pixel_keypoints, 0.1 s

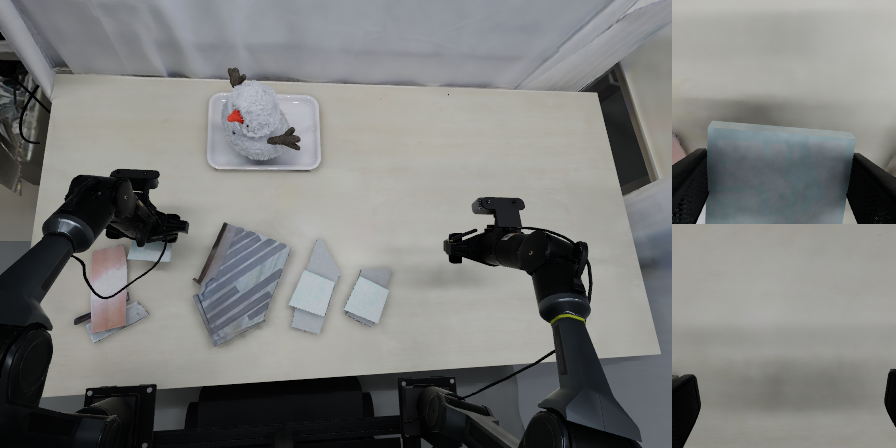R 272 41 772, -14 -1 99, 99 -1 14, 98. L -363 17 773, -12 27 96, 99 8 10, 73. Camera 871, 13 -25 -96

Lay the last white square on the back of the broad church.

R671537500606532500665530501 L337512483367538483340530490
